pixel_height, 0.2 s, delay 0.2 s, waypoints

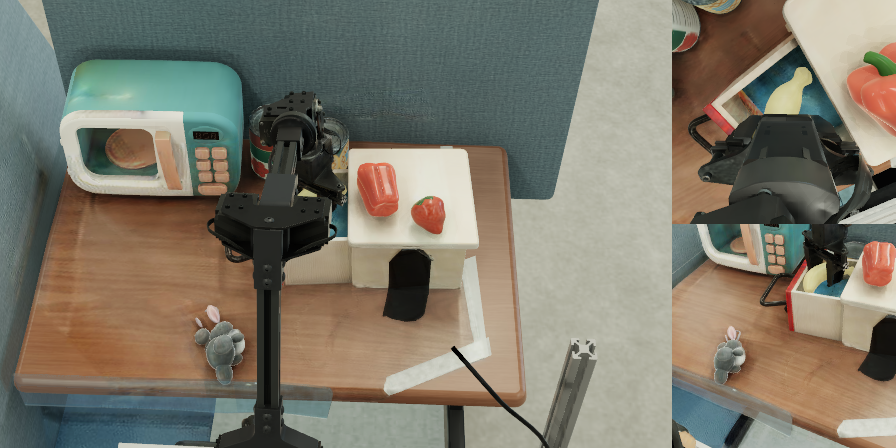R -30 1039 884, 5 100 -2, 83 -5 -55, 35. Camera 1129, 0 77 63, 100 0 0

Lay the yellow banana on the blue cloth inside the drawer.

R315210078498501500483
